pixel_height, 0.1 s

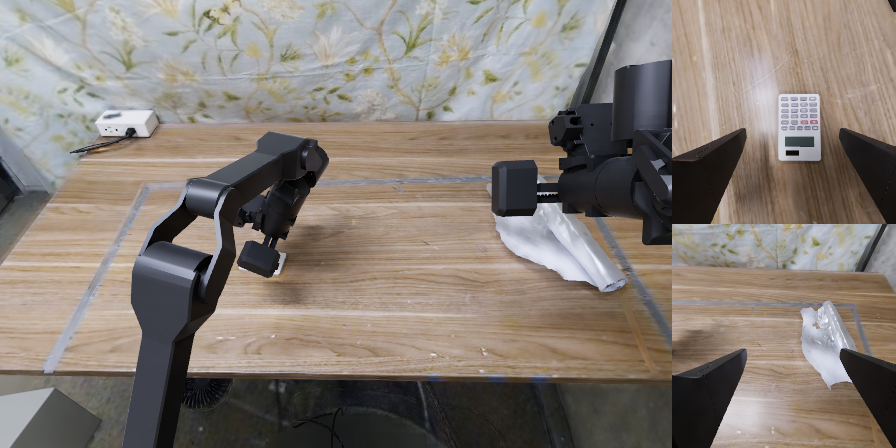R 264 351 387, -1 65 76, 100 -1 2, 86. L -155 577 475, -42 91 7, 18 1 98, 86. Camera 635, -2 73 68, 100 3 0

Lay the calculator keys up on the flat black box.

R545186284 L263252044500500501501
